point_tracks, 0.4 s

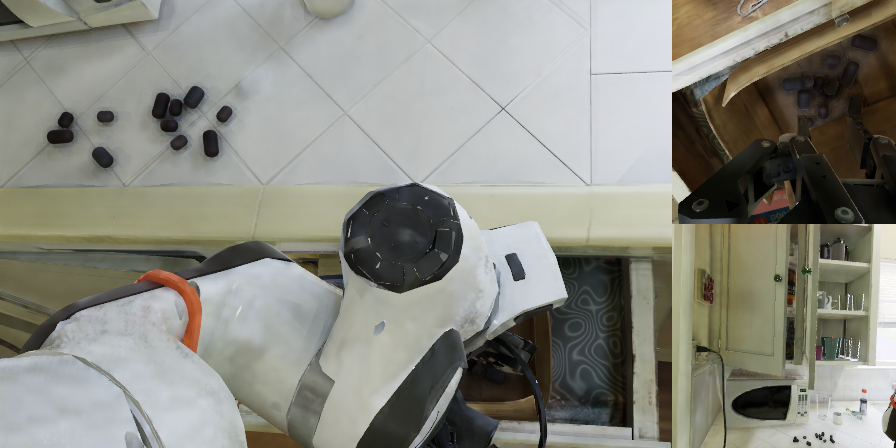R 126 112 775, 26 31 91, -84 -40 37, 33. Camera 711, -26 -30 -92
0: (452.3, 315.8, 0.665)
1: (494.1, 354.9, 0.765)
2: (444.0, 329.6, 0.785)

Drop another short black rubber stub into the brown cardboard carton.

0: (411.1, 253.0, 0.579)
1: (464.2, 306.9, 0.679)
2: (409.5, 279.2, 0.699)
